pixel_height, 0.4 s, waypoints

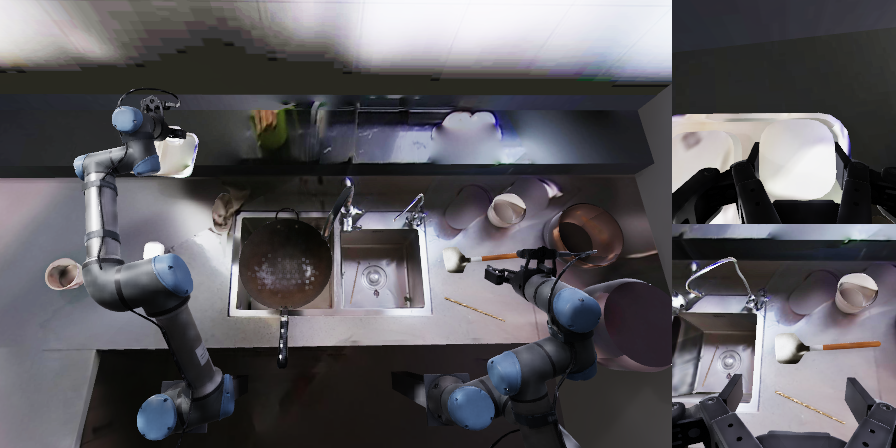R 490 1000 212, -1 88 47, 100 1 1, 88. L -553 1213 741, 4 91 40, 100 0 -9, 61. Camera 1413, 3 95 32, 100 -3 0

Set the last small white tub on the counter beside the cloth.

L184168195500495500460
